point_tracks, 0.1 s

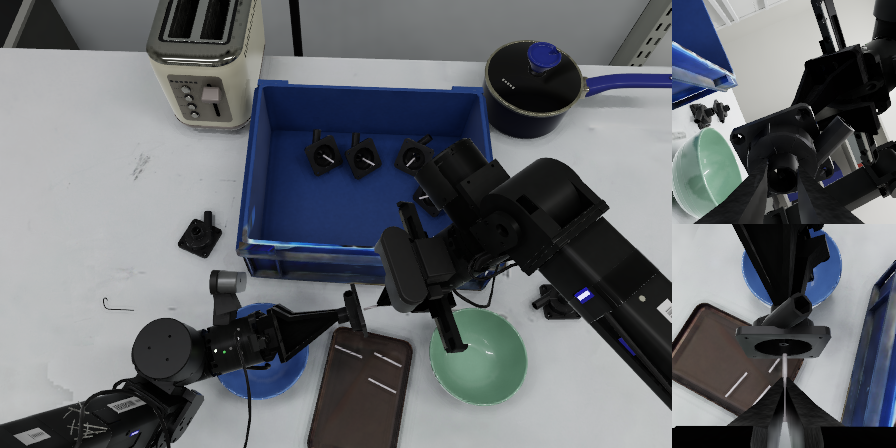R 60 89 623, -54 49 69, -23 -87 44, 1. L -6 111 628, 96 -28 2, -1 -8 -100, 17. Camera 776, 0 -44 -90
0: (458.8, 254.3, 0.540)
1: (390.0, 309.3, 0.618)
2: (384.9, 292.1, 0.628)
10: (232.6, 347.2, 0.626)
11: (330.7, 319.8, 0.610)
12: (331.2, 316.9, 0.646)

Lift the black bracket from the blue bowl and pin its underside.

0: (457.7, 254.5, 0.538)
1: (388.5, 308.9, 0.616)
2: (383.8, 292.9, 0.625)
10: (232.6, 347.3, 0.626)
11: (330.8, 319.1, 0.618)
12: (331.0, 317.5, 0.638)
